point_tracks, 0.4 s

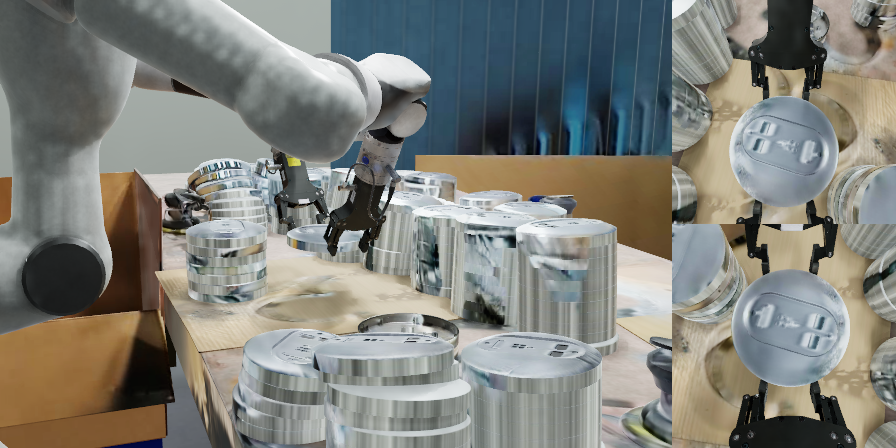R 21 31 1232, -24 77 59, 88 -9 47, 50. L -52 2 1363, 24 94 -24, -87 9 -49, 51. Camera 385, 0 -98 -20
0: (369.1, 182.8, 1.161)
1: (330.1, 245.2, 1.215)
2: (367.8, 241.0, 1.248)
10: (291.3, 162.8, 1.391)
11: (288.5, 227.2, 1.345)
12: (323.9, 223.5, 1.380)

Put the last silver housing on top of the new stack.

0: (316.5, 155.5, 1.160)
1: (280.4, 218.7, 1.216)
2: (318.2, 214.6, 1.249)
10: (249.3, 141.4, 1.384)
11: (246.3, 205.1, 1.338)
12: (281.8, 201.7, 1.371)
